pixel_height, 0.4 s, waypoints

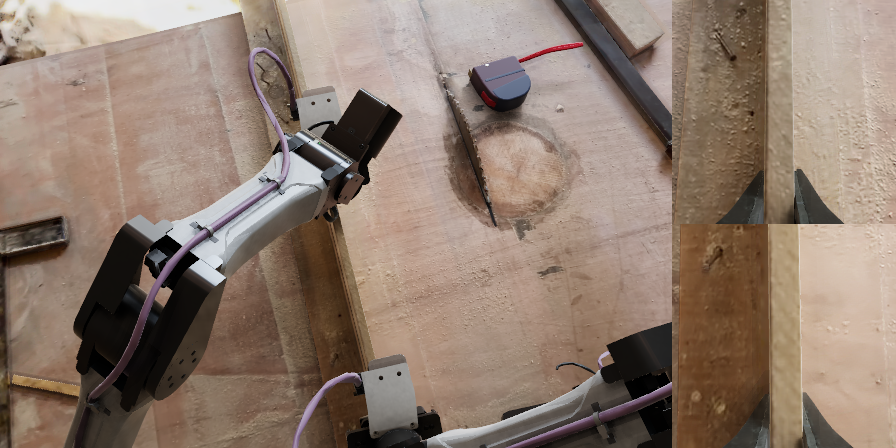R 58 846 101, -10 87 48, 98 -1 22, 11. L -23 841 451, -13 81 57, 97 0 22, 11. Camera 895, 0 92 39, 100 0 0

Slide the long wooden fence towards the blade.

R428419064501499500489 L352154068503499501489
